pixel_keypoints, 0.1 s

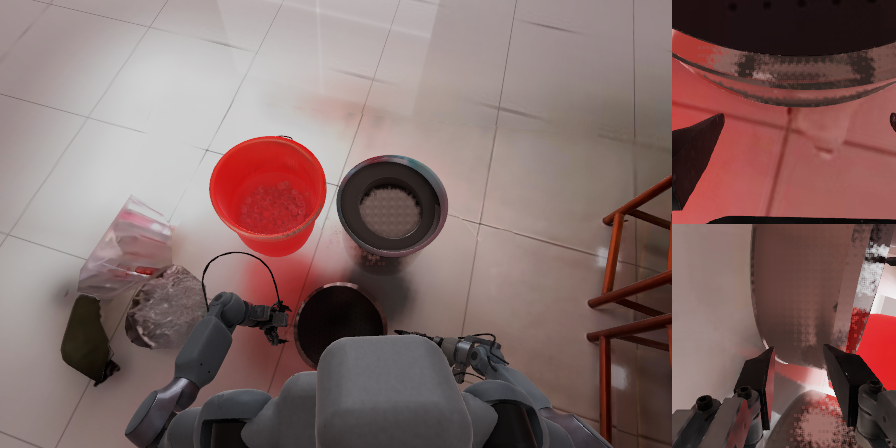R 217 372 1359, -80 -13 59, -51 -37 -78, 33. L -160 358 1389, 53 37 76, -6 92 -40, 101. Camera 1464, 0 -41 -91

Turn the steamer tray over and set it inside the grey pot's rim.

R592679517562665512557662518 L436646516457681515459629515
